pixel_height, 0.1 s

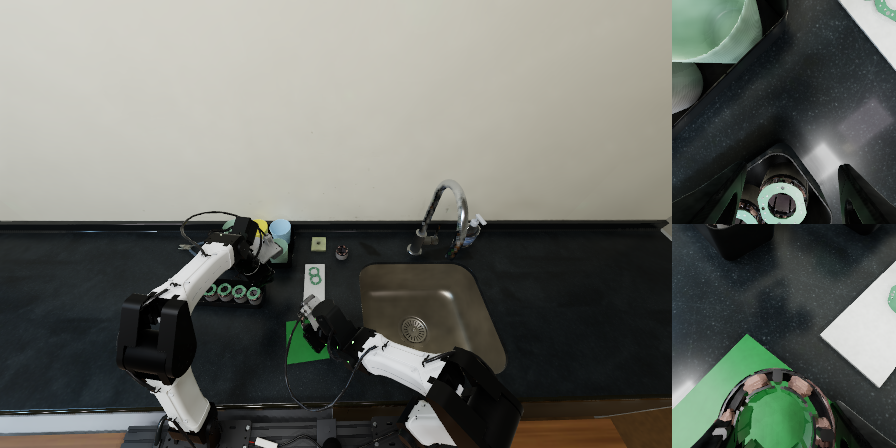R -58 771 295, -54 69 49, 66 -2 75, 45. L -211 741 436, 19 95 24, 71 3 -70, 54. Camera 849, 2 75 66, 100 -2 0

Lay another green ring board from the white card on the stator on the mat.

R306325087503504503481 L272272121501466497499
